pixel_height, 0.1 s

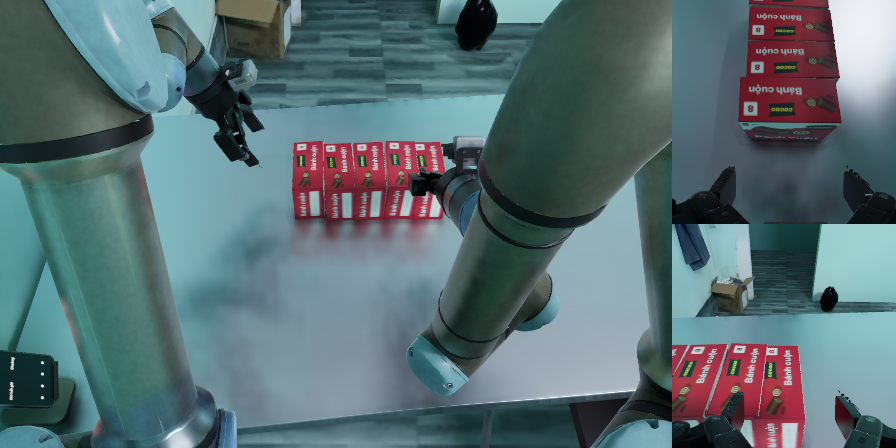R 185 697 636, -1 58 81, 100 0 1, 76. L -153 717 725, 42 91 0, 1 0 -100, 88. Camera 859, 0 80 60, 100 1 0

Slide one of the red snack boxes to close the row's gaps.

R475158205500500500512 L256147142500500500499
